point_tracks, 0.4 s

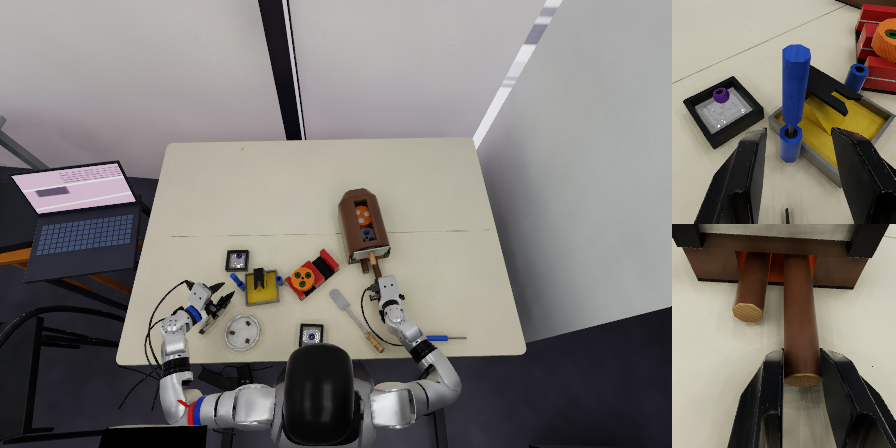R 137 177 1074, -18 -54 82, 97 -22 7, 20. L -312 186 985, 56 -46 69, 79 54 -28, 37. Camera 1069, 0 -43 -90
0: (392.2, 310.0, 0.976)
1: (374.0, 282.6, 1.073)
2: (386.4, 279.7, 1.075)
10: (190.4, 316.7, 0.902)
11: (233.5, 295.6, 0.977)
12: (219.4, 283.6, 0.993)

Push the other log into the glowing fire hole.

0: (390.8, 305.1, 0.982)
1: (374.5, 278.3, 1.080)
2: (382.6, 276.4, 1.082)
10: (190.5, 316.7, 0.903)
11: (233.4, 295.6, 0.977)
12: (219.5, 283.7, 0.993)
